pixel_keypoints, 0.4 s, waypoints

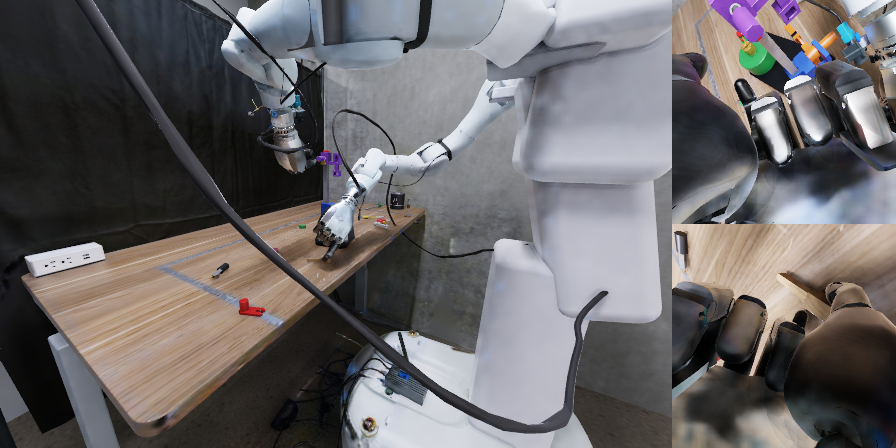R -31 98 712, -43 81 39, 42 -20 88, 28, tips -22 -142 244, -22 -182 245, -5 -143 145, 21 -138 143, 37 -147 131. L -97 -206 762, 41 -14 90, 4 99 14, 30, tips -43 146 231, -43 187 229, -20 155 132, 0 156 130, 15 166 116. Camera 294, 0 -97 -26

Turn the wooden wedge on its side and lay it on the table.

R508503502486556507493549496t502497499i501504499m500500500r500500500l500500500 L446395500470416501469388499t500500500i500500500r500500500
